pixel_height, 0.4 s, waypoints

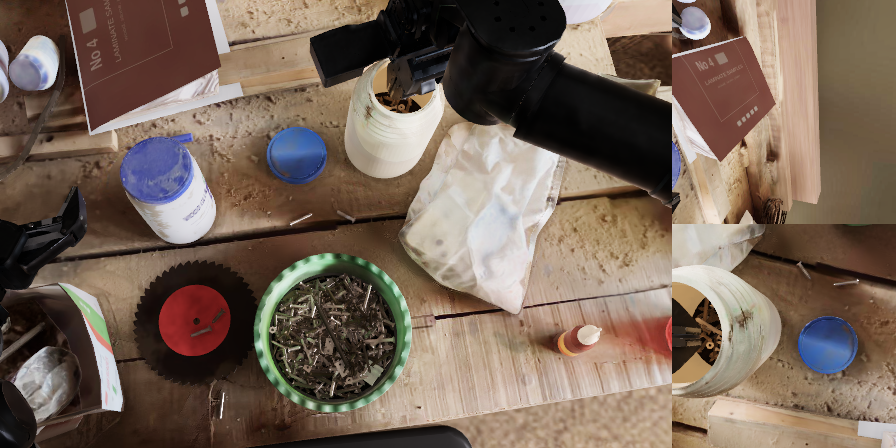R 83 705 395, -10 99 10, -34 -13 93, 3. L -320 616 240, 20 27 94, 98 -3 -20, 107. Camera 898, 0 96 29, 100 0 0

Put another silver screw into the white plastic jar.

R401087191500500500514
